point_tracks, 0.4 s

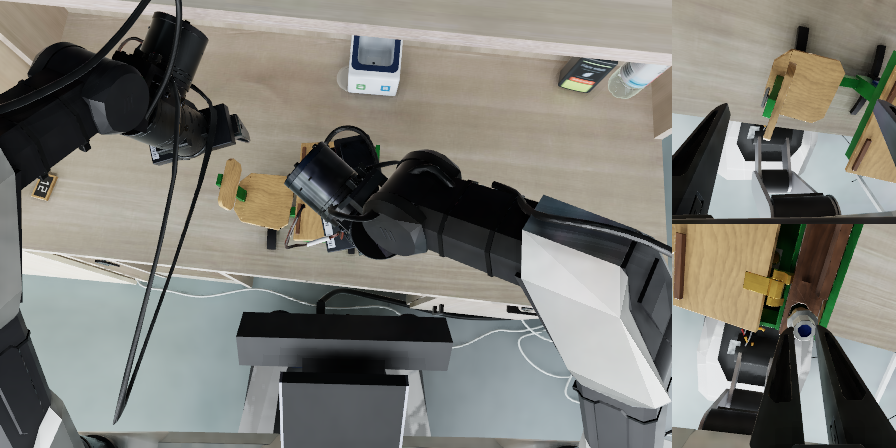R 35 -4 635, -3 -5 100, 98 -19 2, 12. L -167 -107 648, 16 3 99, 96 -23 -15, 85. Camera 830, 0 -23 -97
0: (371.1, 226.1, 0.515)
1: (350.5, 223.6, 0.634)
2: (374.0, 219.1, 0.635)
10: (169.8, 125.5, 0.530)
11: (250.0, 135.9, 0.640)
12: (179.7, 155.7, 0.656)

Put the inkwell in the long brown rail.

0: (368.6, 226.6, 0.524)
1: (354.1, 223.9, 0.644)
2: (368.5, 221.2, 0.644)
10: (169.9, 125.5, 0.530)
11: (250.3, 136.0, 0.640)
12: (179.4, 156.0, 0.656)
